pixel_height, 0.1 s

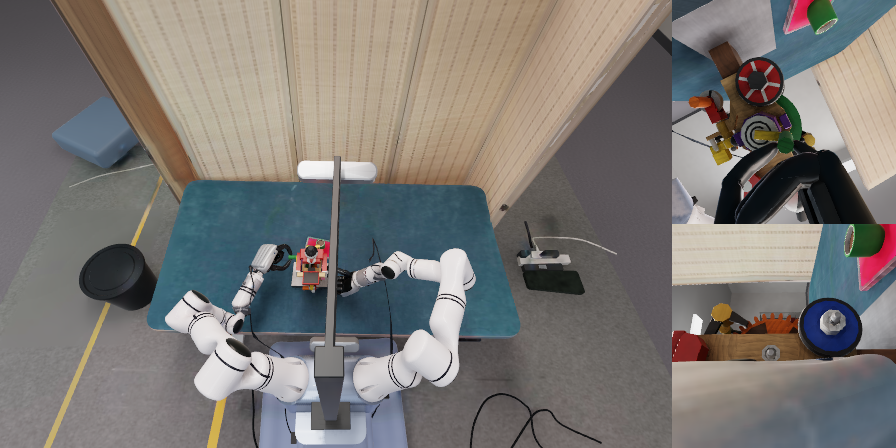R -28 1172 548, -75 -1 67, -1 100 0, 47, tips -27 90 128, -43 128 148, -35 73 84, -48 74 69, -61 80 56. L -157 1141 589, 98 21 8, 2 -44 90, 14, tips 24 94 109, 52 112 135, 44 73 82, 57 75 69, 70 80 55. Camera 1303, 1 84 54, 100 -1 0

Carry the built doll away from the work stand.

R326271131500500500453t500500500i500499500 L292257164502501498486t500500501i500500500
